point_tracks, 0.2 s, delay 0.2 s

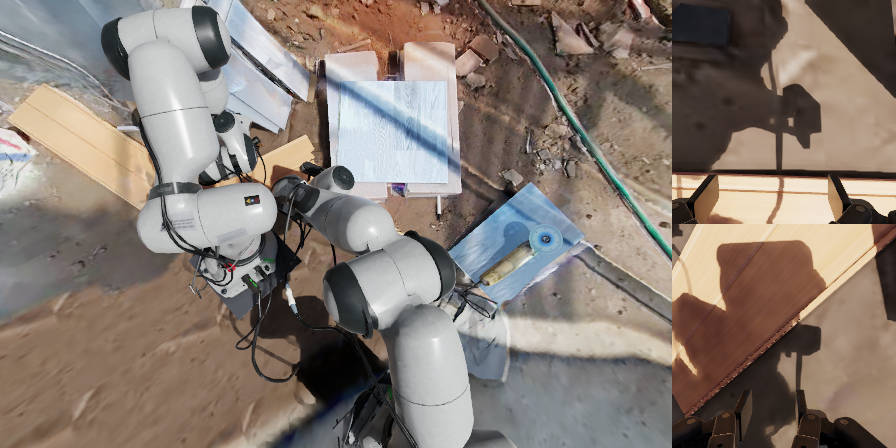R -136 -70 1152, -44 14 89, 87 28 40, 40. L -343 -257 1251, -8 7 99, 86 -50 11, 90. Camera 1199, 0 -24 -97
0: (310.1, 197.0, 1.046)
1: (289.4, 201.5, 1.141)
2: (305.1, 206.7, 1.164)
10: (239.9, 147.4, 1.132)
11: (259.1, 150.0, 1.257)
12: (233.6, 163.6, 1.246)

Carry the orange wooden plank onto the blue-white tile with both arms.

0: (300.5, 197.6, 1.113)
1: (281.9, 201.3, 1.208)
2: (296.8, 206.3, 1.232)
10: (246.6, 144.5, 1.168)
11: (264.5, 148.0, 1.293)
12: (239.3, 160.2, 1.280)
